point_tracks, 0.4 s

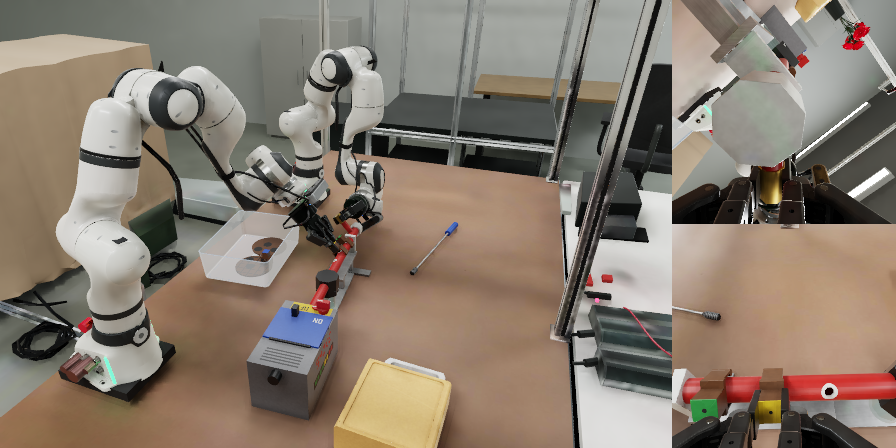R -5 68 1453, 66 73 16, -29 45 -84, 22. L 13 -16 1554, -40 31 -86, 73 -46 -50, 21. Camera 890, 0 -88 -47
0: (307.6, 217.3, 1.434)
1: (336.3, 242.9, 1.471)
2: (332.2, 249.7, 1.435)
10: (353.5, 208.6, 1.658)
11: (344.7, 216.1, 1.544)
12: (335.3, 222.0, 1.565)

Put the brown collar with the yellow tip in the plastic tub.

0: (297.8, 206.7, 1.428)
1: (325.7, 234.4, 1.455)
2: (323.6, 237.5, 1.439)
10: (353.6, 208.6, 1.658)
11: (342.3, 217.5, 1.549)
12: (337.7, 220.5, 1.559)
